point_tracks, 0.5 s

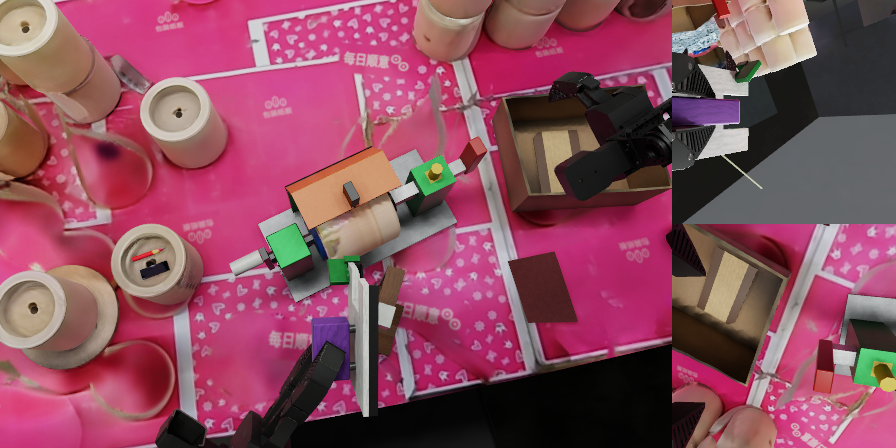R 357 -146 848, -8 -14 99, -53 -83 -16, 108. L -8 147 639, 56 -82 -7, 13 17 -98, 24. Camera 1021, 0 -25 -97
0: (612.9, 126.3, 0.730)
1: (587.2, 164.6, 0.858)
2: (548.4, 93.3, 0.838)
10: (271.2, 433.9, 0.647)
11: (331.0, 358.9, 0.618)
12: (326.5, 343.9, 0.661)

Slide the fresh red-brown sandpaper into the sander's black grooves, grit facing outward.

0: (572.8, 193.6, 0.792)
1: (567.9, 219.2, 0.916)
2: (500.2, 185.5, 0.907)
10: (271.3, 433.8, 0.647)
11: (329.8, 354.5, 0.629)
12: (327.8, 347.7, 0.649)
